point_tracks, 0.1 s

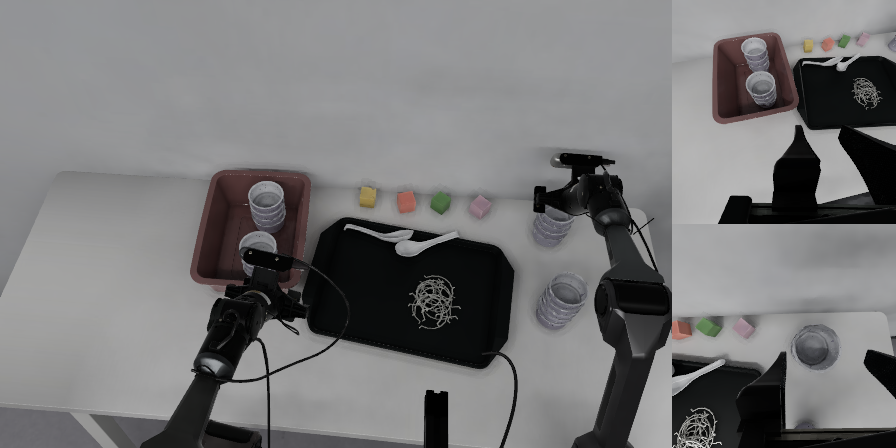R 477 -40 1379, 6 9 99, 100 7 -7, 99. L -101 123 1180, 21 -7 98, 95 25 -18, 49. Camera 1237, 0 -58 -81
0: (582.2, 197.0, 1.260)
1: (535.5, 202.7, 1.383)
2: (593.4, 206.7, 1.375)
10: (257.7, 306.1, 1.063)
11: (297.7, 298.4, 1.173)
12: (261.3, 288.0, 1.186)

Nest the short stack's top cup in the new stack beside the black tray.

0: (583.4, 196.0, 1.260)
1: (536.1, 201.3, 1.383)
2: (594.0, 205.5, 1.376)
10: (257.8, 306.0, 1.063)
11: (297.9, 298.4, 1.173)
12: (261.2, 287.8, 1.186)
